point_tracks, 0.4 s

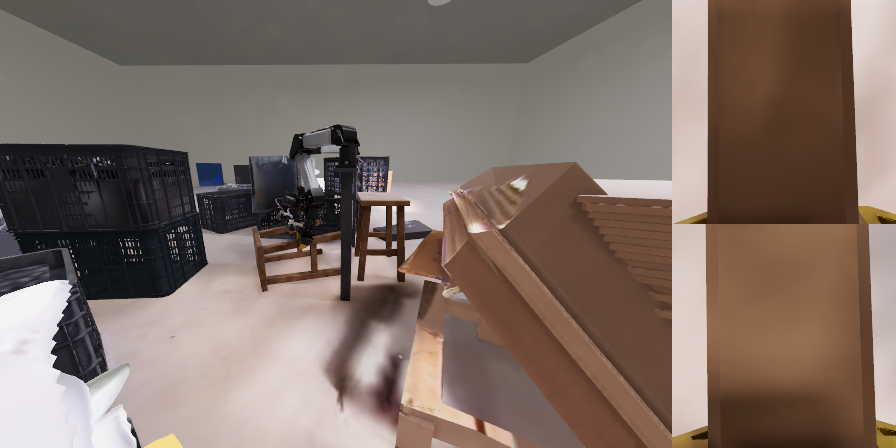R -271 40 1252, -36 93 5, -47 -23 85, 38. L -165 100 1008, -40 91 9, -35 -24 91, 38. Camera 545, 0 -97 -26
0: (297.1, 211.8, 1.246)
1: (291.3, 232.1, 1.227)
2: (288.5, 229.6, 1.276)
10: (311.0, 221.9, 0.997)
11: (299.9, 243.1, 1.034)
12: (302.4, 247.1, 0.981)

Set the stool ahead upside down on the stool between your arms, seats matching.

0: (295.9, 210.1, 1.242)
1: (288.5, 229.4, 1.237)
2: (287.5, 228.6, 1.254)
10: (310.2, 220.3, 0.995)
11: (299.1, 242.6, 1.012)
12: (299.9, 243.9, 0.994)
